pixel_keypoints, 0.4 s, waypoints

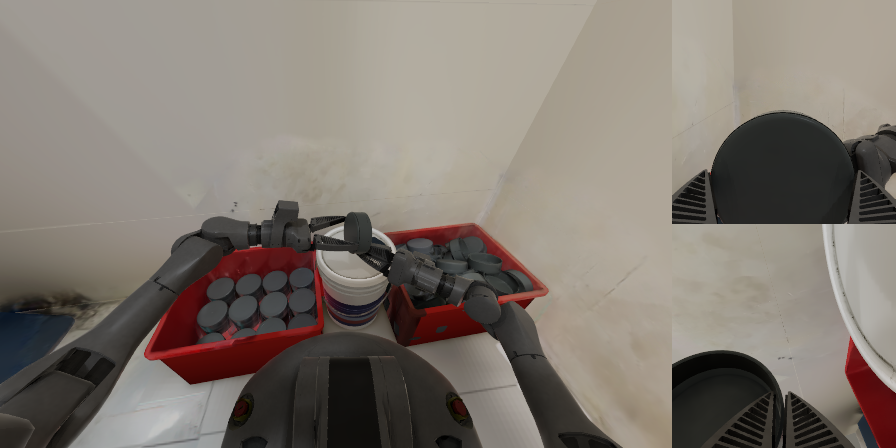R 70 77 648, -84 -32 44, -13 90 41, 7. L 35 23 606, 96 -2 28, 23 60 -76, 115. Base. Camera 983, -1 -78 -62

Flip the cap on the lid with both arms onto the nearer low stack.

R559560499524524488520549509 L471513500519533506506493495
